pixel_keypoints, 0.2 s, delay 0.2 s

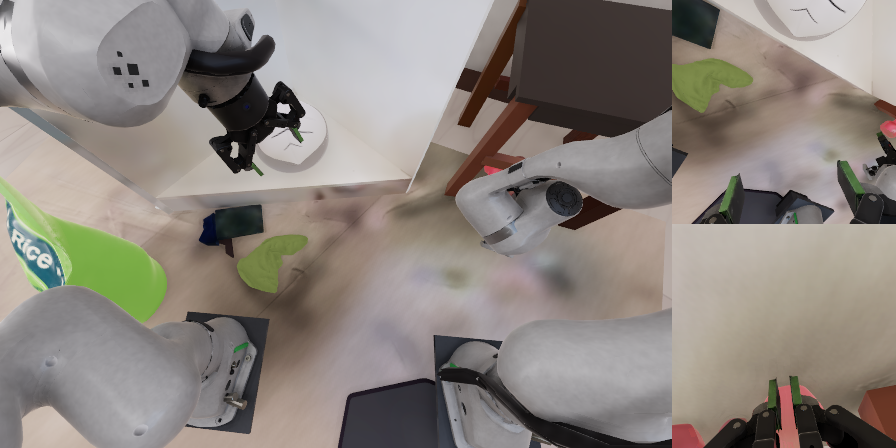R 473 -23 848, 14 7 99, -95 -27 15, 14. L -101 -122 489, 23 33 91, 75 -66 5, 87. Camera 824, -3 -37 -93

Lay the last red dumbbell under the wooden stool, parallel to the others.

R668483510656493508642487509 L408326500465371500422427500
